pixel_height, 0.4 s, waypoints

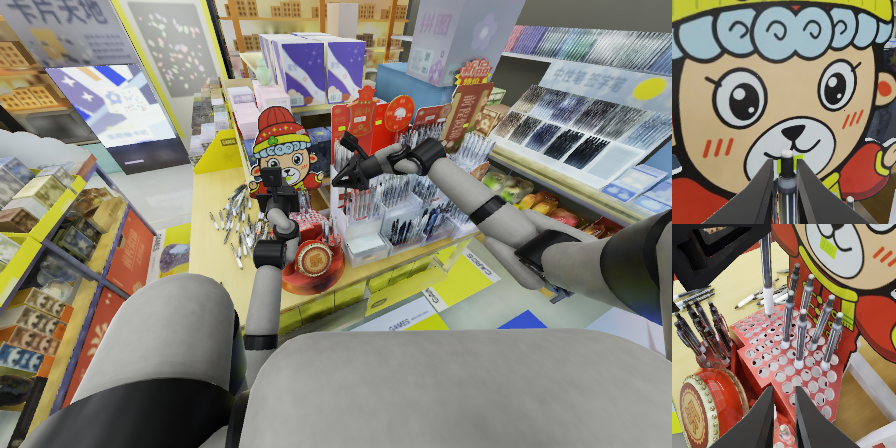R 6 345 515, -84 53 10, 13 1 99, 11. L -146 342 511, -7 -10 99, 100 1 7, 11. Base. Camera 676, 1 71 71, 100 -2 0

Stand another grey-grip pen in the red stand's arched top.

R336182332500500500501 L283186318500500499489 B500500500
